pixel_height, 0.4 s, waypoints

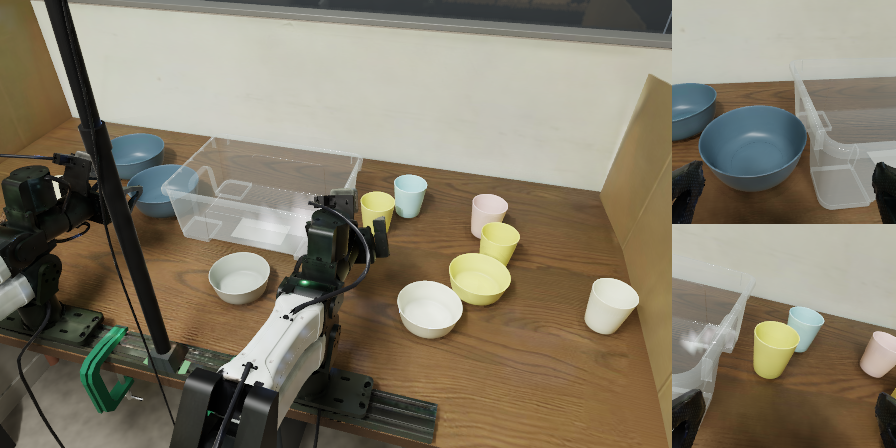R 41 556 712, 29 16 94, 94 -24 -25, 93. L -433 553 824, 39 13 91, 92 0 -39, 93. Camera 728, 0 62 79, 100 -1 0

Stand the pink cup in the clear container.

R420184194464523524500
